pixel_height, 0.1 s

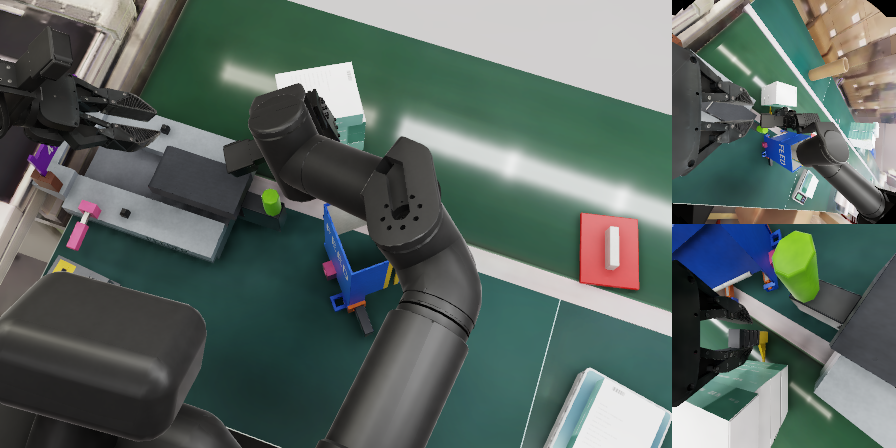R -2 1141 501, 25 97 7, -21 -2 98, 42. L -254 889 459, 72 68 17, 23 0 -97, 29. Camera 1200, 0 94 34, 100 0 0

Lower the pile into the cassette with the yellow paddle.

R336174051500499500501 L147126310500500500501
